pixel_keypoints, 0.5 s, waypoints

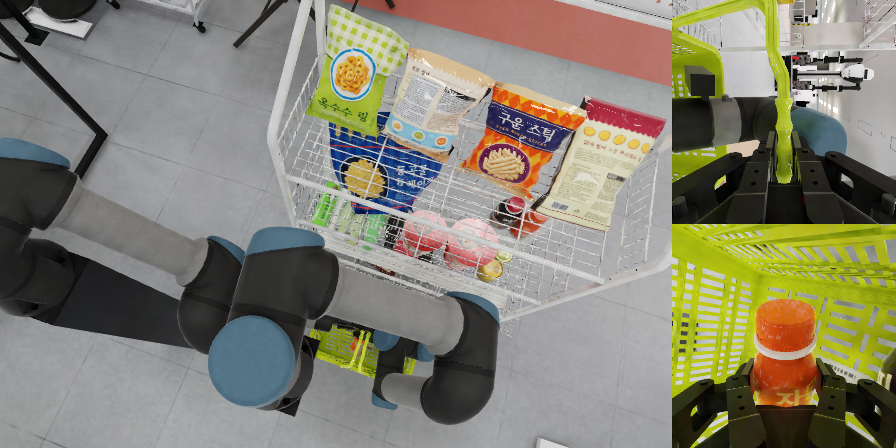R 94 384 1465, -60 6 79, 78 24 58, 48. L 94 304 1234, 97 23 4, 11 -31 -94, 12. Camera 1710, 0 -33 -94

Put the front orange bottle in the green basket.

R551673504524664512530665496 L492641500533654505531655495
